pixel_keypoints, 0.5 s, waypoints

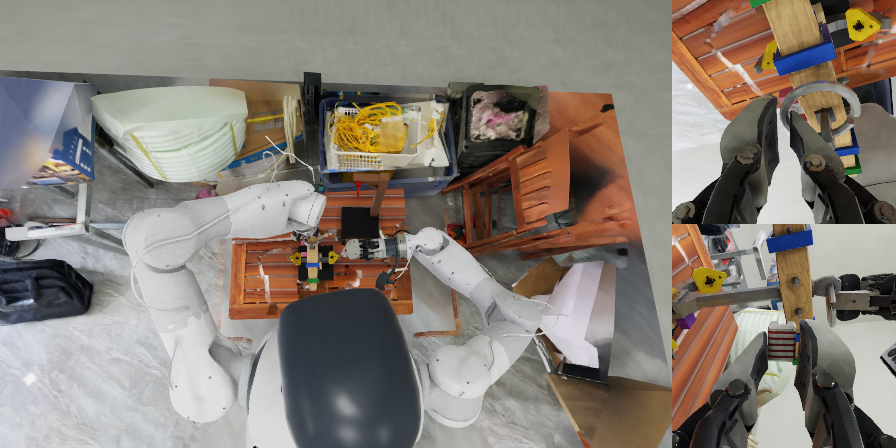R 35 85 1132, -99 11 -1, -4 -44 -90, 18. L -94 29 1092, -5 30 95, 94 33 -5, 6. Camera 1325, 0 -30 -95

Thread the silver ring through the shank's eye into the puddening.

R551535500512544493512540507 L467499499471519500465518498
